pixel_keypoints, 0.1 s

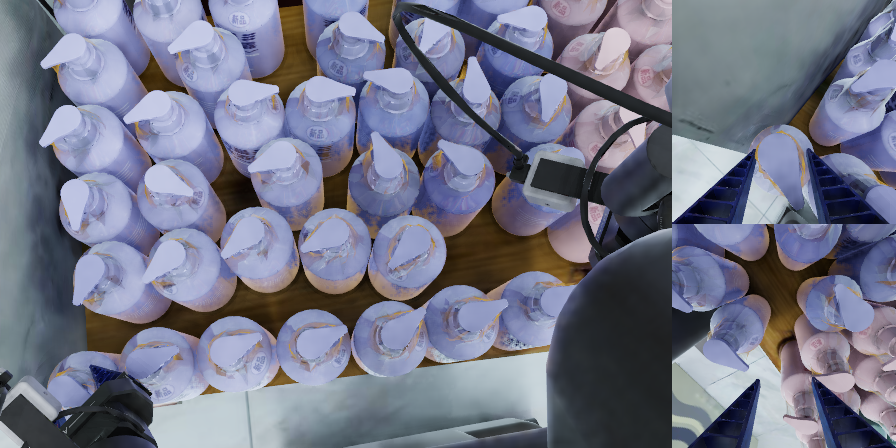R 267 15 744, -1 20 98, 37 -91 19, 53. L -265 169 773, -51 -34 79, 69 -71 14, 51. Camera 978, 0 -20 -98

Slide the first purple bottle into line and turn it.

R824484500759577499783469501 L273851504253734500229768507
